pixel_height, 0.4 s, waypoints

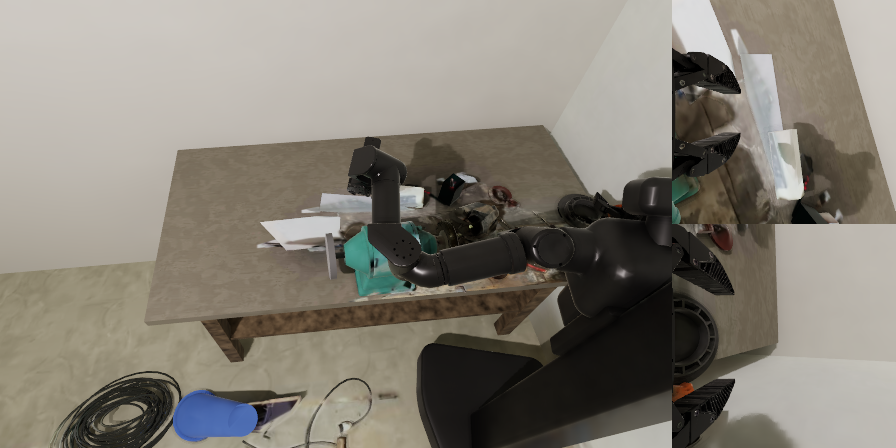R 963 1040 889, -4 26 97, 100 0 4, 105. L 98 1019 870, 7 89 44, 97 4 -24, 55. Camera 1206, 0 81 59, 100 0 0

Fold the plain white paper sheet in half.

L339217050459473520488
